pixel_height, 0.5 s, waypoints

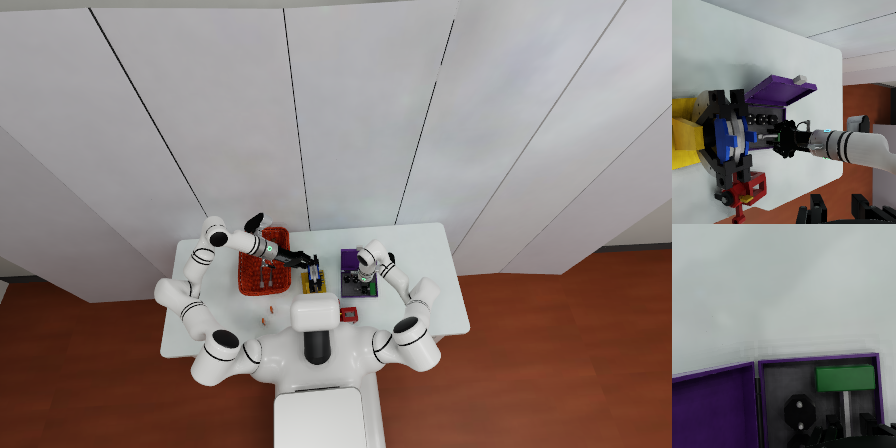R 110 1392 505, 0 100 0, 1 0 -100, 22. L -96 1082 475, 70 71 3, 71 -70 4, 30. Camera 1420, 0 87 50, 100 0 0

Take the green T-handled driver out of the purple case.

R363289014500501500478 L307264338500500500501
